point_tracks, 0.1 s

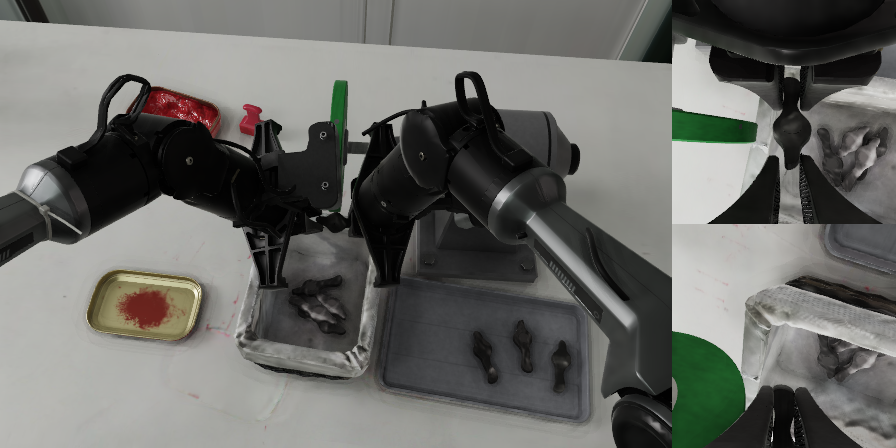R 28 0 685, -28 29 92, 1 96 -30, 11. L -28 -4 665, 47 22 86, 6 96 -27, 10. Camera 724, 0 -53 -85
0: (404.0, 185.9, 0.575)
1: (361.3, 210.4, 0.690)
2: (362.0, 237.9, 0.681)
10: (240.3, 189.5, 0.562)
11: (309.7, 233.7, 0.661)
12: (308.4, 205.9, 0.669)

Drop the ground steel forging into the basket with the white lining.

0: (404.0, 186.7, 0.575)
1: (361.3, 215.9, 0.688)
2: (361.8, 233.6, 0.682)
10: (243.3, 192.0, 0.565)
11: (310.9, 231.0, 0.666)
12: (310.0, 212.7, 0.671)
